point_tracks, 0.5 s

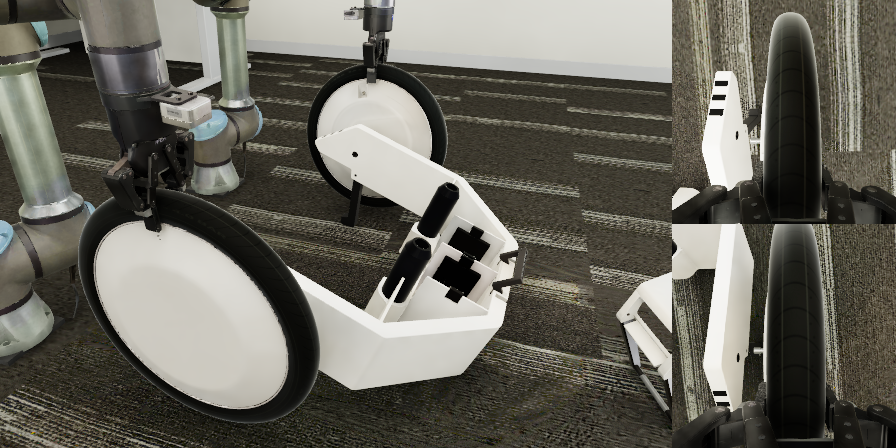R -223 -13 666, 2 85 53, -39 50 -78, 46. L 102 -386 1341, -3 90 44, 39 -40 83, 46. Camera 707, 0 -87 -49
0: (145.0, 127.1, 0.602)
1: (180.6, 202.4, 0.692)
2: (147.9, 226.7, 0.641)
10: (377.7, 28.4, 1.288)
11: (378.7, 75.2, 1.368)
12: (370.5, 79.1, 1.314)

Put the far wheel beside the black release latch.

0: (145.8, 128.3, 0.615)
1: (172.5, 207.7, 0.692)
2: (160.4, 217.3, 0.672)
10: (374.3, 30.2, 1.282)
11: (373.0, 78.3, 1.345)
12: (369.8, 79.9, 1.324)
